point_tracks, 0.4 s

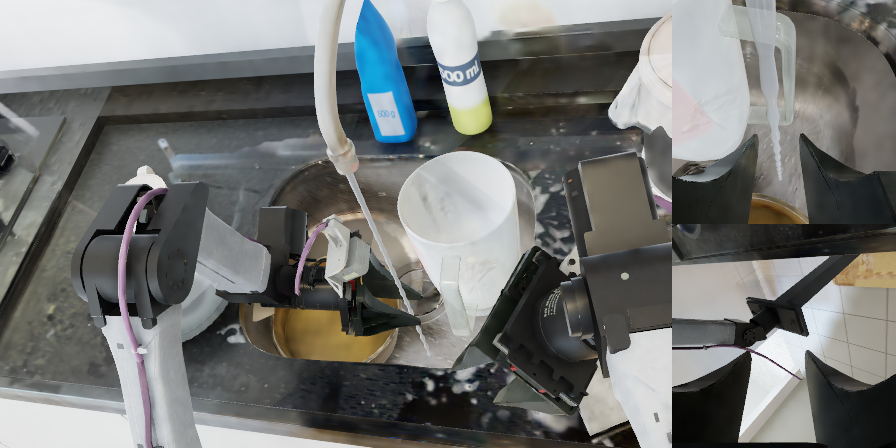R 129 127 668, -31 26 91, 78 62 8, 44. L 100 108 1024, 99 3 -11, -9 81 -58, 34. Camera 847, -29 -57 -77
0: (568.5, 357.7, 0.558)
1: (458.2, 349.8, 0.665)
2: (515.5, 395.3, 0.671)
10: (321.3, 301.9, 1.037)
11: (411.2, 324.2, 1.008)
12: (412.6, 288.2, 1.040)

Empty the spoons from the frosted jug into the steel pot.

0: (569.7, 351.1, 0.552)
1: (456.1, 342.7, 0.658)
2: (514.8, 387.5, 0.665)
10: (321.5, 301.1, 1.037)
11: (411.4, 323.4, 1.009)
12: (412.8, 287.5, 1.040)
